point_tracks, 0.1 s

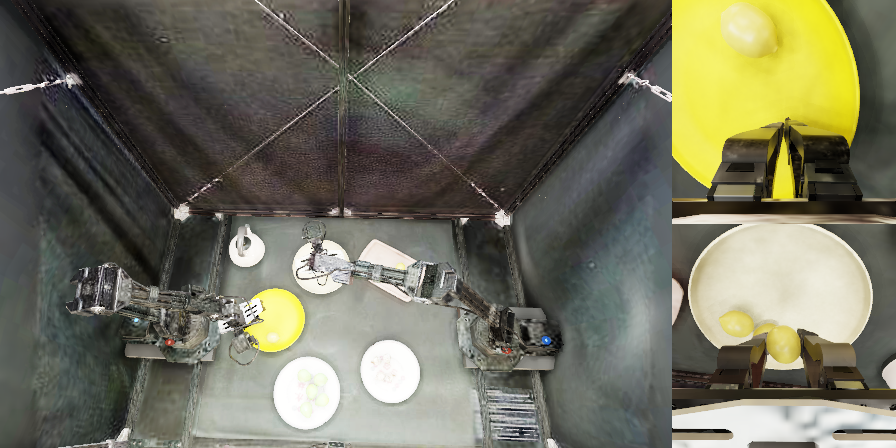R -54 131 1262, -5 11 99, -98 19 -7, 28. L -252 308 1229, 35 37 86, -86 50 13, 0. Camera 1252, 0 -45 -89
0: (320.2, 263.3, 1.143)
1: (326.9, 262.0, 1.264)
2: (312.6, 264.9, 1.261)
10: (236.5, 313.1, 1.126)
11: (255.2, 321.1, 1.231)
12: (260.3, 318.1, 1.228)

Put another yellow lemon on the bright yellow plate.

0: (316.0, 273.6, 1.125)
1: (315.7, 270.5, 1.245)
2: (309.9, 272.5, 1.242)
10: (234.6, 314.2, 1.130)
11: (252.2, 322.1, 1.235)
12: (257.4, 319.3, 1.233)
